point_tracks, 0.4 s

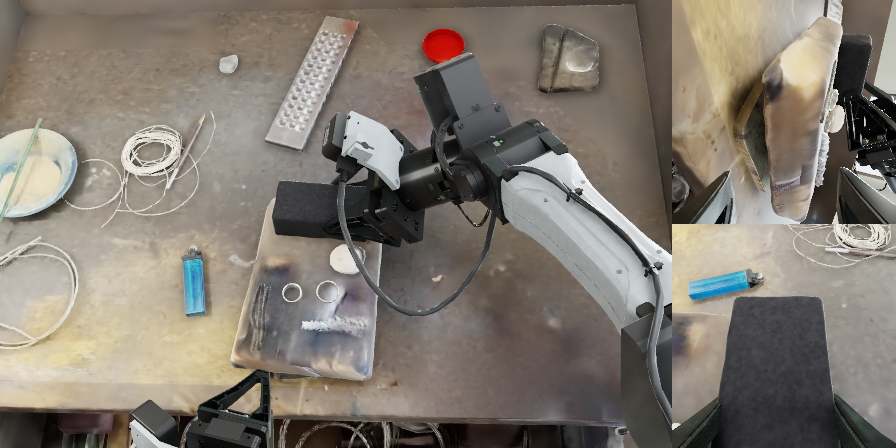R 3 -18 940, -79 24 56, 11 -84 53, 48. L -74 171 861, 29 -60 75, 1 -78 -63, 52. Camera 882, -8 -48 -87
0: (436.2, 175.5, 0.873)
1: (334.7, 234.3, 0.922)
2: (342.0, 180.6, 0.958)
10: (210.3, 506.0, 0.772)
11: (257.3, 376.6, 0.839)
12: (260.8, 425.8, 0.884)

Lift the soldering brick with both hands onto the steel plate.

0: (434.4, 185.9, 0.864)
1: (339.0, 226.5, 0.932)
2: (341.5, 206.4, 0.943)
10: (191.7, 491.4, 0.728)
11: (253.4, 355.7, 0.786)
12: (256.4, 404.4, 0.835)
